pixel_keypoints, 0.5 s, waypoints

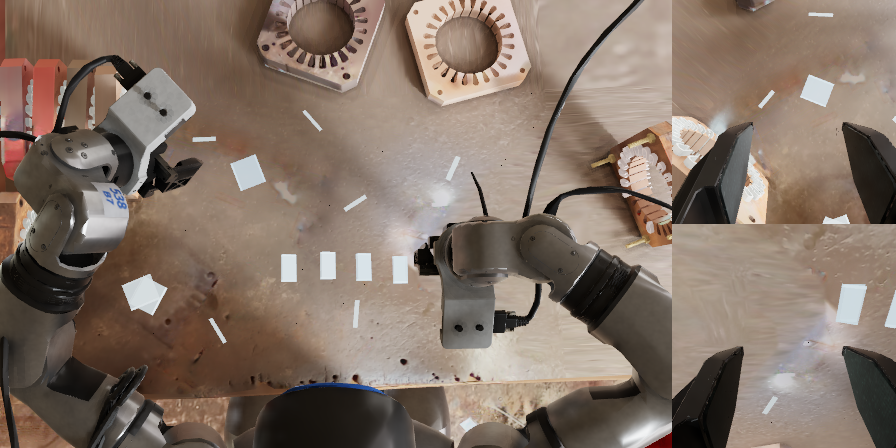R 127 40 794, 0 12 99, -100 1 0, 55. L -160 -79 723, 37 -23 90, 68 72 -10, 51. Camera 863, 2 -12 -99

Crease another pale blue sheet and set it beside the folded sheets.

R637541500651556500580557499 L391362653421436645397360644
